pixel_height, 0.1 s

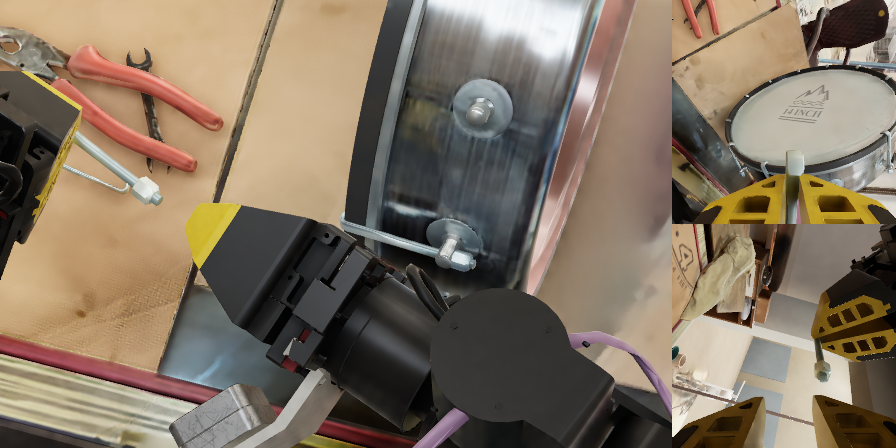R -72 679 259, -80 8 60, -23 -95 -19, 25. L -154 654 303, 41 68 61, 41 -73 55, 6. Camera 1035, -2 93 36, 100 2 0

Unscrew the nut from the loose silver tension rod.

R197216377506500505499 L057130380500500500494
